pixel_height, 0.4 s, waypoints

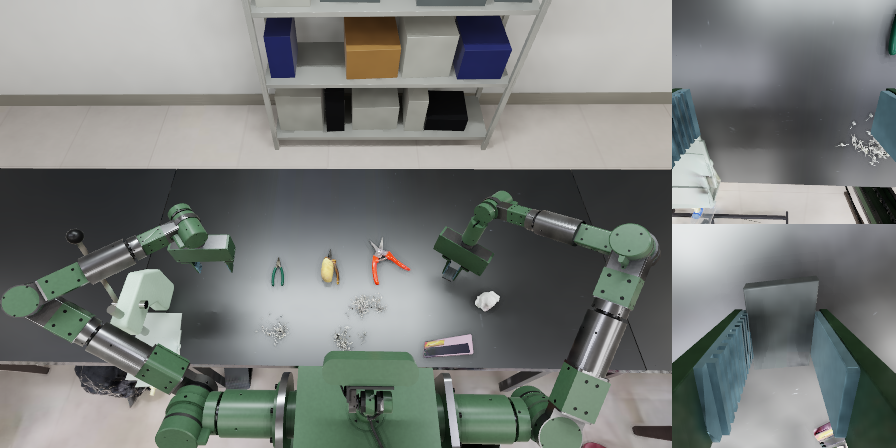R 335 1132 515, -10 99 -14, 80 0 -60, 30. L -373 1024 489, -1 100 0, 100 1 2, 86. Camera 1206, -2 85 52, 100 2 0

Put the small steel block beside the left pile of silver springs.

R410287077500500500470 L215267182500500500500
